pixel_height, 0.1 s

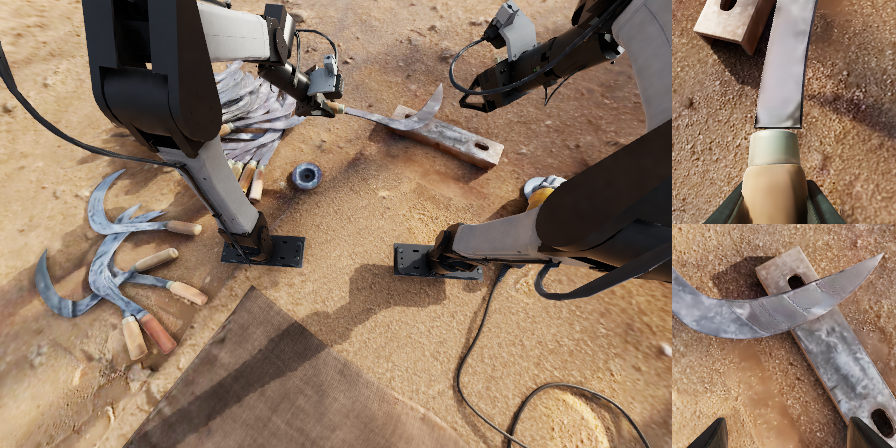R 275 356 379, -28 85 44, 86 1 52, 55. L -29 460 458, 67 74 10, -13 24 -96, 27. Camera 601, -3 96 29, 100 4 0

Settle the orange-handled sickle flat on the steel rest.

R467099228503487503499 L350097155508517485473
